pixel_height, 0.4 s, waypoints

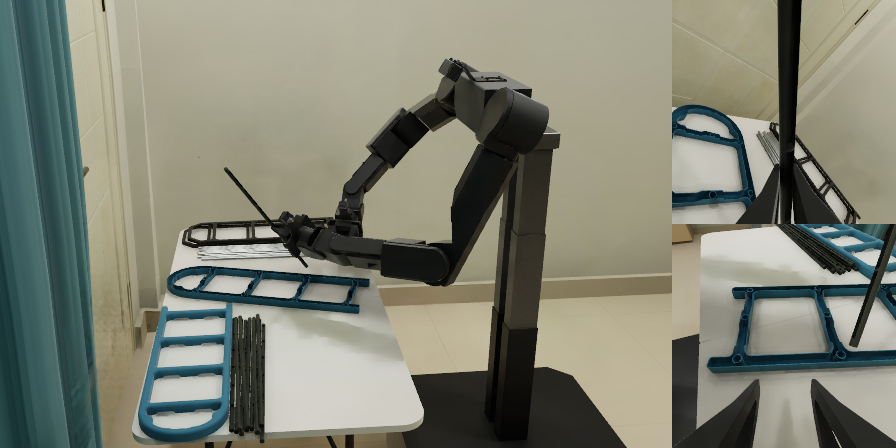R 12 831 2063, -21 44 -87, -97 0 24, 40. L -160 702 1892, -78 -3 62, 49 -65 58, 9. Camera 917, 0 34 94, 100 0 0

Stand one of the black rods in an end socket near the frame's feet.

R340249086500500500501 L278233202499500498491
